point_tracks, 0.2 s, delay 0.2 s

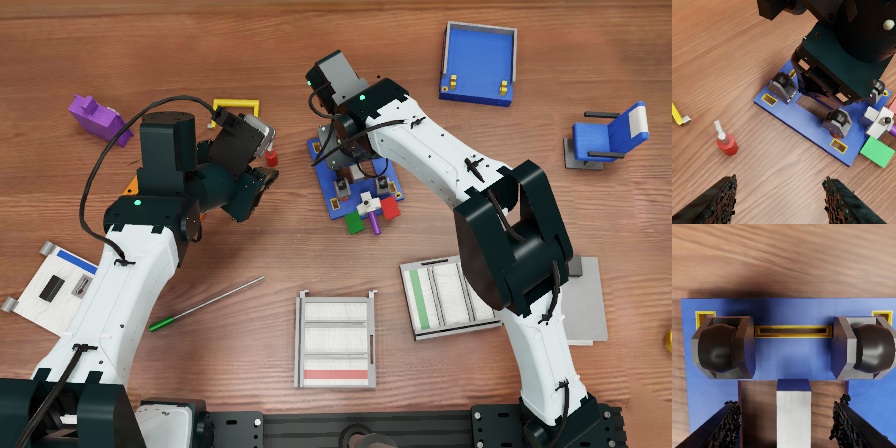R 22 -122 941, -7 5 100, 96 -28 9, 40. L -105 -81 806, 50 -31 81, 77 58 -26, 38. Camera 899, 0 -33 -95
0: (357.5, 134.9, 0.821)
1: (331.8, 154.7, 0.938)
2: (366.8, 144.9, 0.943)
10: (202.8, 188.9, 0.709)
11: (276.9, 178.2, 0.798)
12: (246.6, 155.5, 0.813)

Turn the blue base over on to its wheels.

0: (360.6, 141.2, 0.839)
1: (335.4, 162.0, 0.956)
2: (370.2, 152.2, 0.961)
10: (202.8, 189.0, 0.709)
11: (277.1, 178.3, 0.798)
12: (246.4, 155.3, 0.813)
